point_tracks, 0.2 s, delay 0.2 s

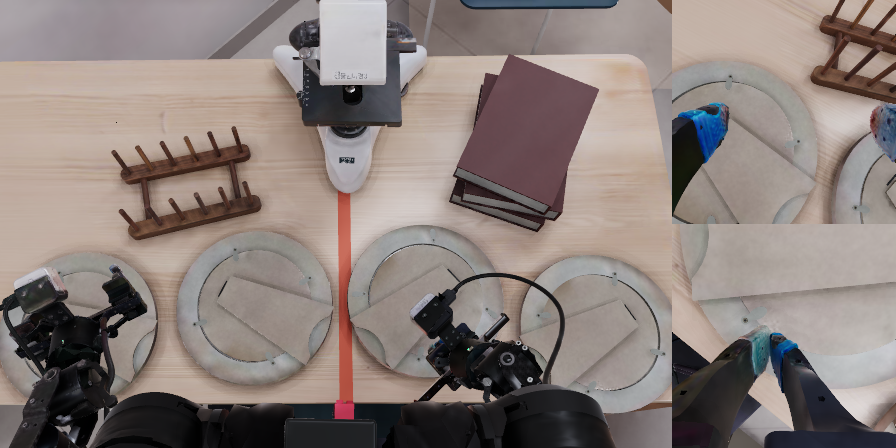R 145 180 933, -26 6 96, 73 -64 24, 0. L -338 84 872, -25 -52 82, 90 -44 0, 89. Camera 998, -1 -34 -94
0: (476.1, 361.6, 0.817)
1: (432.0, 354.2, 0.930)
2: (441.7, 344.6, 0.935)
10: (77.7, 346.7, 0.775)
11: (120.6, 268.5, 0.872)
12: (47.9, 304.0, 0.873)

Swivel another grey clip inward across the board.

0: (504.5, 345.5, 0.828)
1: (462.7, 335.1, 0.944)
2: (474.0, 328.2, 0.947)
10: (77.5, 346.8, 0.775)
11: (120.7, 268.6, 0.872)
12: (47.5, 304.3, 0.873)
